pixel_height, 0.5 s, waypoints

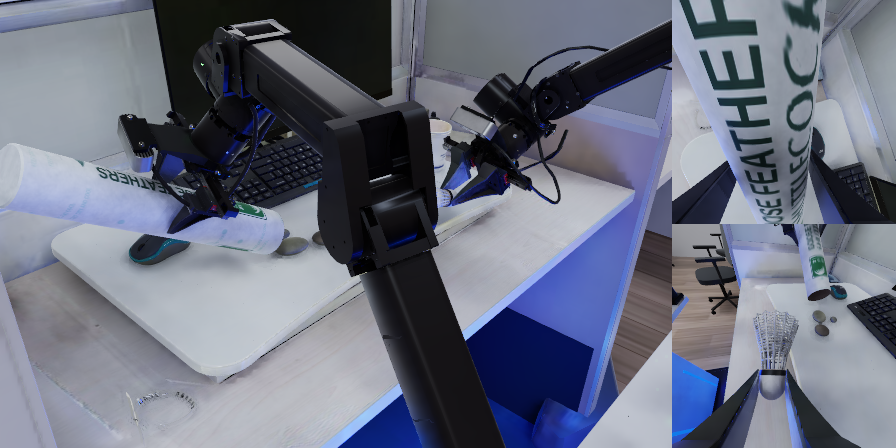R 171 424 843, -74 45 -49, -57 -4 82, 27. L -211 361 686, -64 77 -1, -48 -39 79, 67. Camera 516, 0 49 87, 100 0 0

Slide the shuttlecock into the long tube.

R450195092500500500498 L250229127527515460460
